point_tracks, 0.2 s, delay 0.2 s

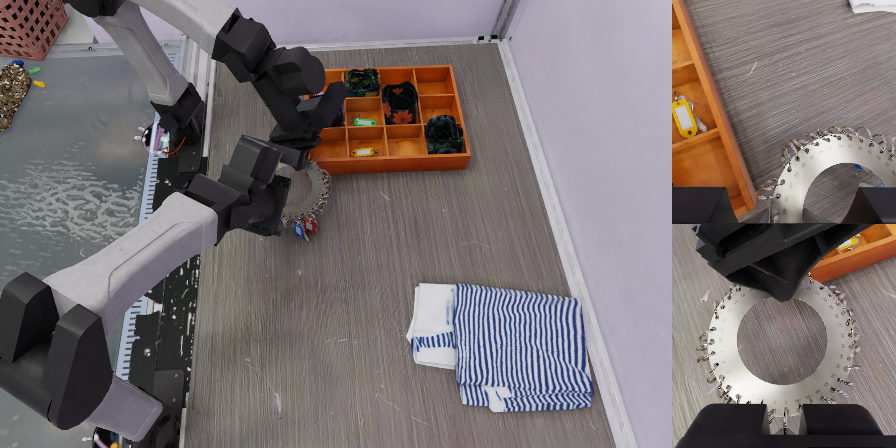R -117 3 829, 19 -7 98, 94 29 -16, 1. L -71 -125 893, 43 64 63, -35 77 -54, 26. Camera 832, 0 -45 -89
0: (245.7, 230.9, 0.711)
1: (265.8, 223.7, 0.831)
2: (276.7, 227.1, 0.827)
10: (267.2, 110.6, 0.817)
11: (294.7, 168.2, 0.880)
12: (304.1, 151.8, 0.905)

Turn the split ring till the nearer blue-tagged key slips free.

0: (244.7, 245.8, 0.713)
1: (269.9, 212.2, 0.818)
2: (280.3, 215.3, 0.814)
10: (265.7, 112.6, 0.821)
11: (294.4, 165.6, 0.893)
12: (298.5, 158.6, 0.904)
